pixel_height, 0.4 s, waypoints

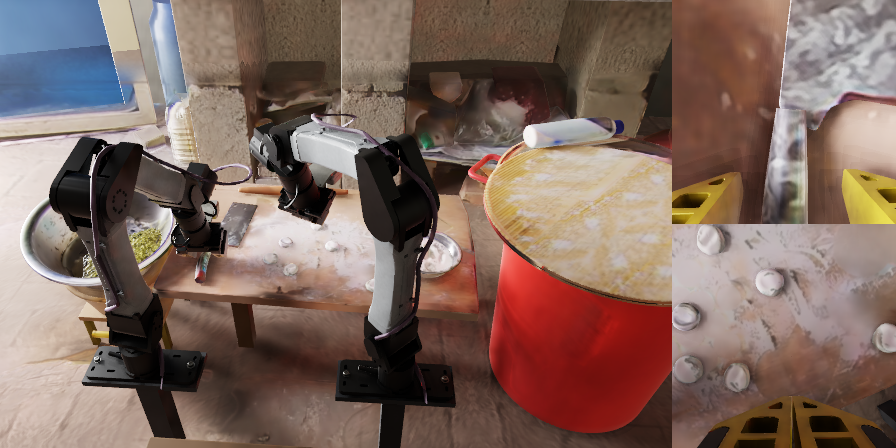R -45 680 883, 21 91 36, 88 -1 -48, 0. L -298 819 940, 1 94 35, 100 -1 -1, 49. Camera 839, 0 62 79, 100 1 0

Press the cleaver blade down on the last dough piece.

R316218160500500500500 L198237098499500501501
